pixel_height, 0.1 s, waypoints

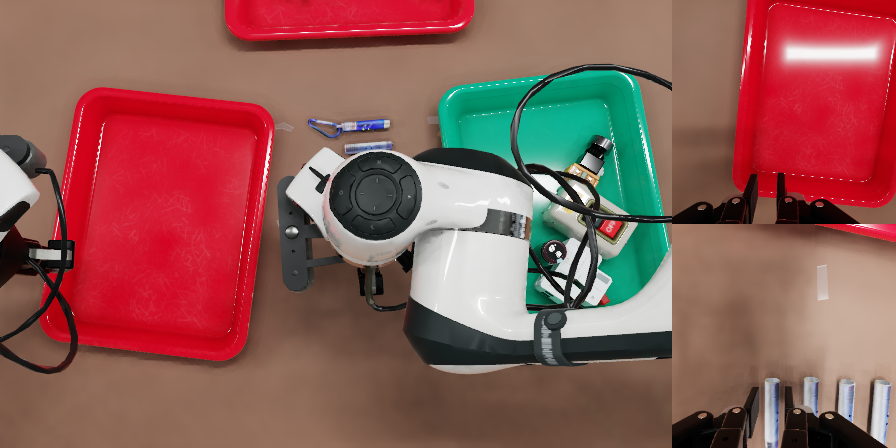R 21 843 90, -1 100 0, -8 0 100, 25. L -324 694 55, 1 100 -1, 100 -1 1, 20. Camera 865, -2 99 14, 100 2 0

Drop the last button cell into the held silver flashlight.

R375240084500500498499 L043263171501500500499
